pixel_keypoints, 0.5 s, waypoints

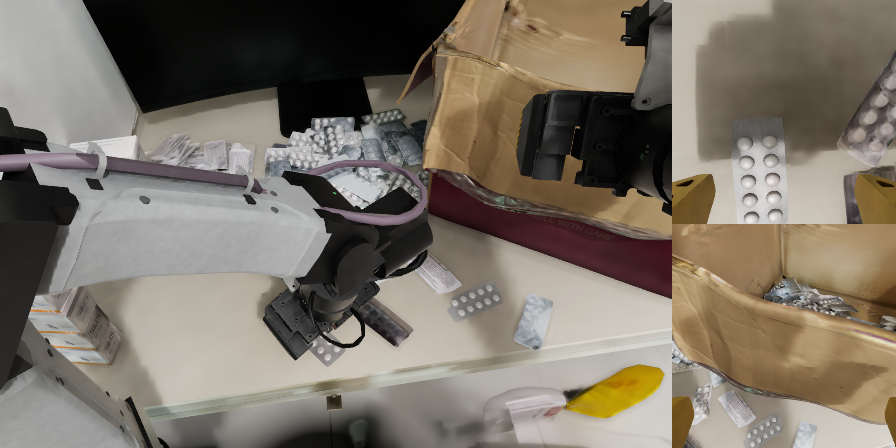R 222 -74 386, 12 -31 94, 99 7 -11, 94. L -23 109 592, -13 36 92, 75 -58 33, 70. Camera 573, -5 -63 -78

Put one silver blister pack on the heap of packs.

R854404499695359500847370499 L494632505509625506452700499
